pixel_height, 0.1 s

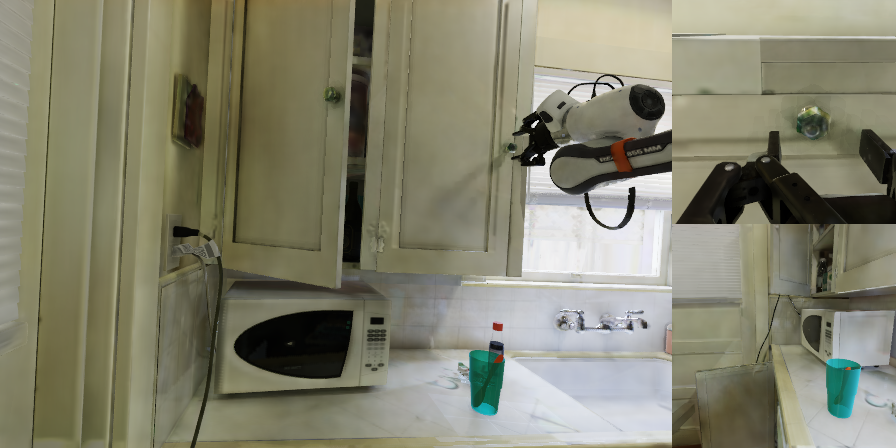R 493 -240 908, -12 0 99, 1 100 0, 60. Camera 476, 0 0 100, 100 -5 0

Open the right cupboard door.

R513146722500502501501
